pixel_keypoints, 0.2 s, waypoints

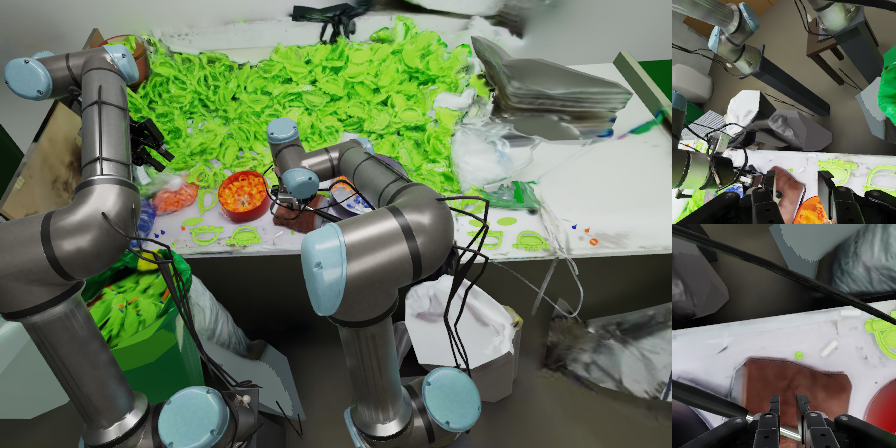R -118 -53 1146, 2 54 84, -100 -7 7, 17. L -429 -155 948, 69 61 38, -71 51 48, 40. Camera 1037, -2 -54 -84

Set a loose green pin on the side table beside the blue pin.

R449445496458482496449481496 L287357500325417498335398502
